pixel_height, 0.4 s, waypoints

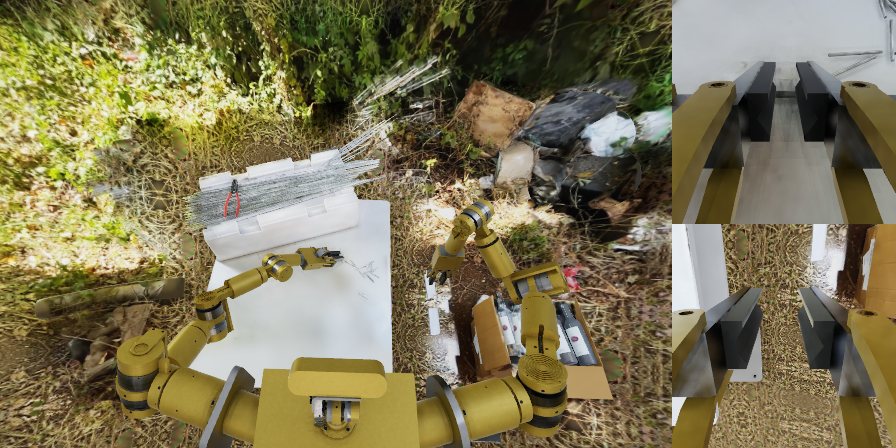R 352 1263 566, 0 100 0, 100 0 -3, 25. L -3 1443 766, 66 64 40, 52 1 -86, 14. Camera 1462, -1 84 54, 100 1 0

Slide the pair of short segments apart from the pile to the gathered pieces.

R436281199500500500501 L329261017499506501501
